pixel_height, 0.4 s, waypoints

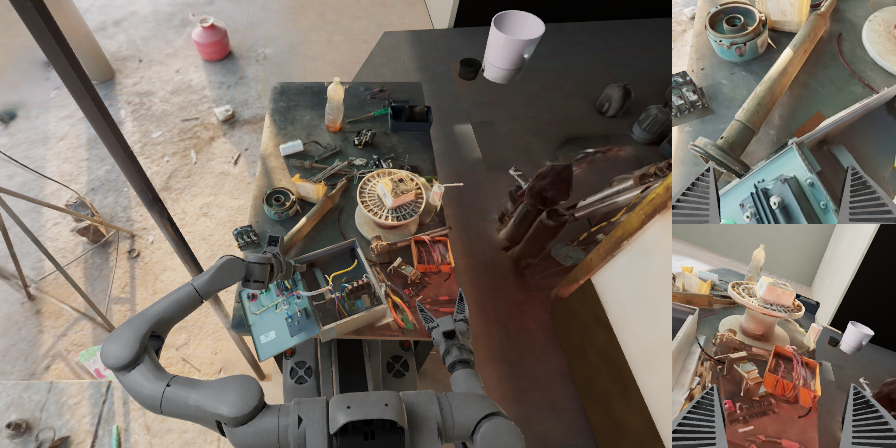R 288 1144 493, -3 37 93, 93 -32 16, 119. L -189 1184 631, 6 86 50, 99 0 -13, 119. Camera 1323, -1 83 56, 100 2 0

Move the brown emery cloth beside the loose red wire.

R439299180500500500499 L282245177490499504500
